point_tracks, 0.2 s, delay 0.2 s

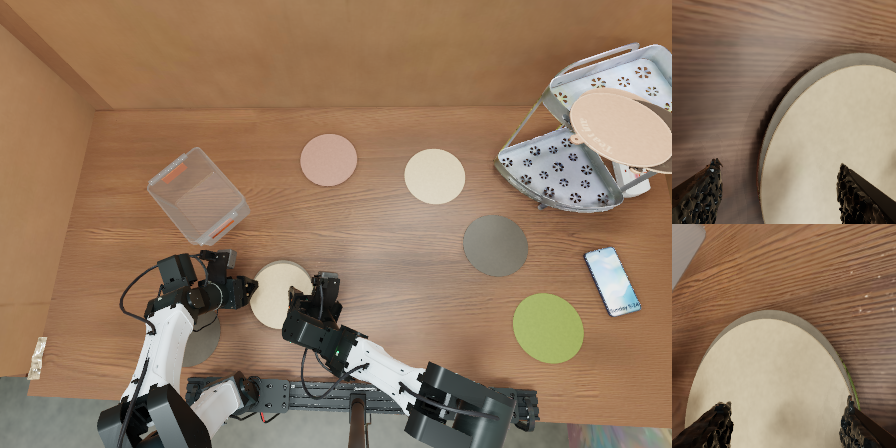R -75 163 882, -37 -41 83, 88 15 46, 51. L -220 150 900, 44 -7 90, 89 -8 -44, 55. Camera 945, -6 -27 -96
0: (321.5, 324.9, 0.782)
1: (290.5, 291.8, 0.866)
2: (318.0, 293.6, 0.899)
10: (208.2, 297.9, 0.793)
11: (257.5, 285.6, 0.884)
12: (233.0, 285.8, 0.917)

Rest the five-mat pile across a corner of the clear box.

0: (321.9, 327.7, 0.796)
1: (293.2, 293.2, 0.881)
2: (320.2, 295.3, 0.911)
10: (211.9, 302.1, 0.806)
11: (261.4, 290.8, 0.893)
12: (238.4, 291.5, 0.929)
